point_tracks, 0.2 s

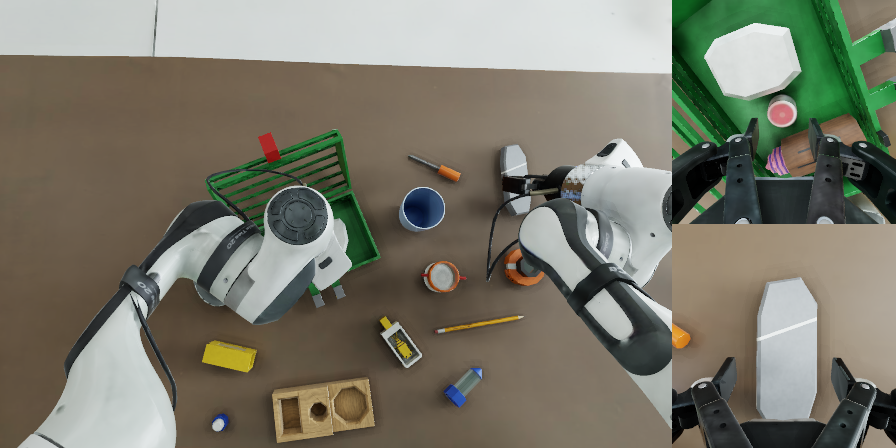R 371 -86 857, -16 -19 97, 99 -4 15, 80. L -64 41 831, -6 15 99, -12 98 -15, 48. Camera 875, 2 -15 -99
0: (564.7, 187.3, 0.741)
1: (500.4, 181.1, 0.850)
2: (547.3, 179.9, 0.865)
10: (301.6, 238.0, 0.713)
11: (300.3, 263.0, 0.826)
12: (305.0, 227.7, 0.836)

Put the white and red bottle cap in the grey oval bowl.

0: (564.7, 187.2, 0.741)
1: (500.6, 181.2, 0.849)
2: (547.2, 180.0, 0.865)
10: (304.1, 235.3, 0.720)
11: (304.8, 261.1, 0.833)
12: (309.1, 225.9, 0.844)
